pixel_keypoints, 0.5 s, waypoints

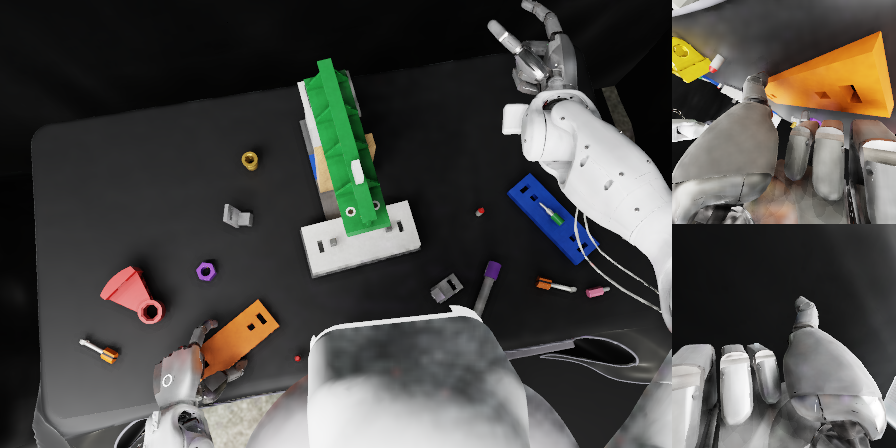R 276 -327 909, -73 -64 23, -64 52 -57, 94, tips -58 -45 197, -57 -157 196, -22 -78 94, -2 -80 88, 17 -86 79. L -211 238 1062, 38 -12 92, -64 -75 17, 79, tips -62 52 192, -64 147 193, -27 82 91, -7 83 86, 12 89 76. Camera 1101, 0 -23 -97

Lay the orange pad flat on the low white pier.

R728265500683187500651219500 L352720503379663501403708504t504509501i503493501
